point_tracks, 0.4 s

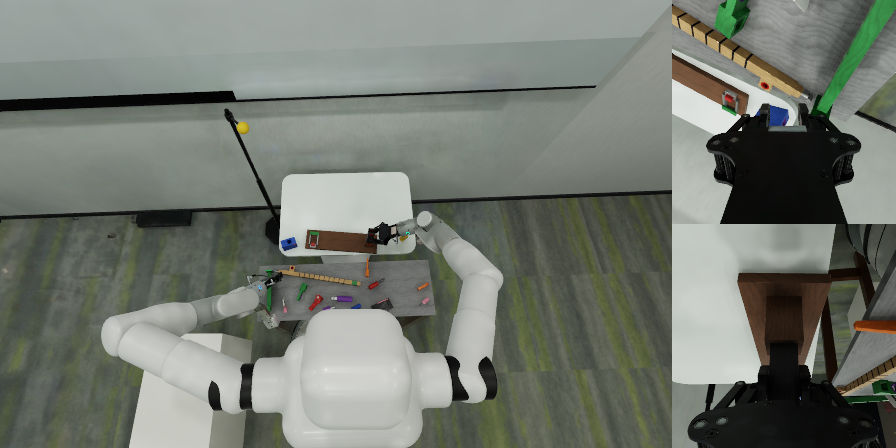R 150 50 1348, -69 23 69, -7 92 -38, 24. L -228 199 1279, 24 -16 96, -89 34 29, 29. Camera 1368, -2 -38 -93
0: (398.1, 230.2, 1.266)
1: (373.7, 231.4, 1.357)
2: (373.4, 241.8, 1.340)
10: (261.4, 287.3, 1.165)
11: (270.4, 278.4, 1.286)
12: (281.3, 274.6, 1.272)

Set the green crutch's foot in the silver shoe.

0: (398.1, 230.2, 1.266)
1: (373.6, 234.2, 1.352)
2: (373.5, 238.9, 1.345)
10: (259.9, 290.1, 1.172)
11: (265.0, 280.2, 1.293)
12: (277.0, 277.7, 1.285)
